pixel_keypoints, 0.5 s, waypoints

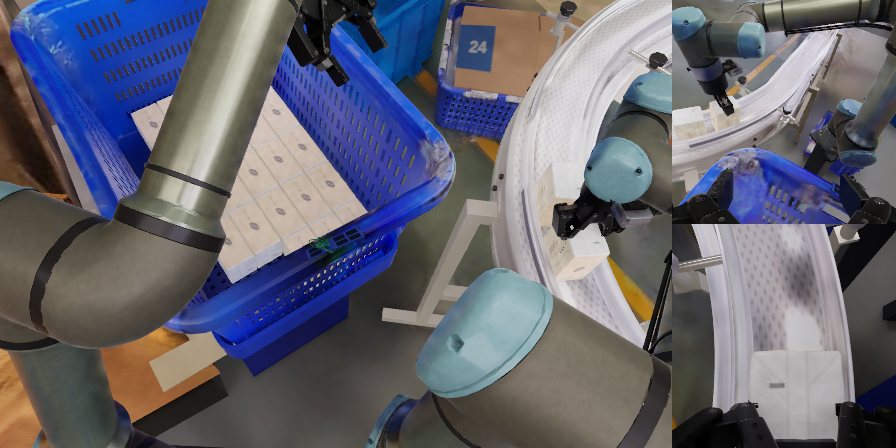R 435 33 901, 1 67 74, -100 6 -5, 52. L 34 -204 650, 58 74 34, -54 66 -52, 87. Camera 987, 0 -48 -88

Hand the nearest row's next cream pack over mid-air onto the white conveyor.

R767456501769524502712530500 L471144500504298498548235502
